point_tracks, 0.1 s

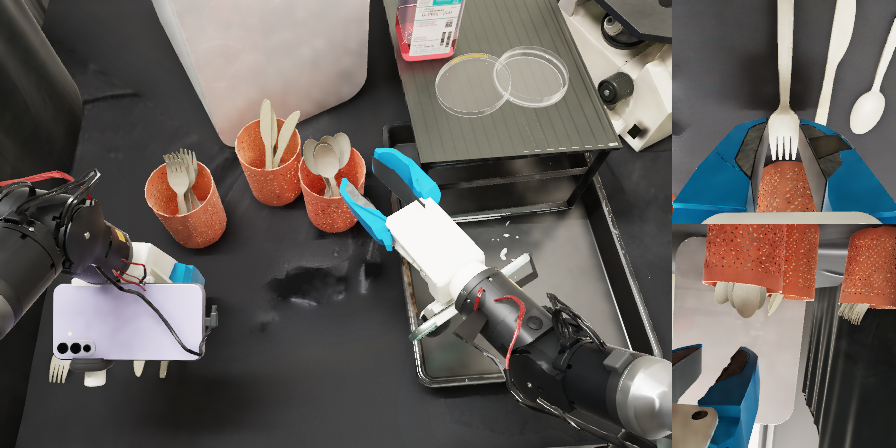R 32 -60 632, -57 -59 58, -81 53 -25, 31. L -212 87 717, 3 28 96, -100 -5 4, 24. Camera 715, -3 -46 -89
0: (430.3, 234.2, 0.563)
1: (379.5, 162.8, 0.638)
2: (345.7, 184.5, 0.626)
10: (145.5, 271.3, 0.601)
11: (162.3, 287.3, 0.718)
12: (194.7, 289.0, 0.716)

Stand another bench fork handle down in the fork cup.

0: (430.3, 234.1, 0.563)
1: (379.3, 162.9, 0.638)
2: (346.0, 184.3, 0.626)
10: (114.8, 255.0, 0.527)
11: (144.8, 248.0, 0.647)
12: (176.0, 249.1, 0.646)
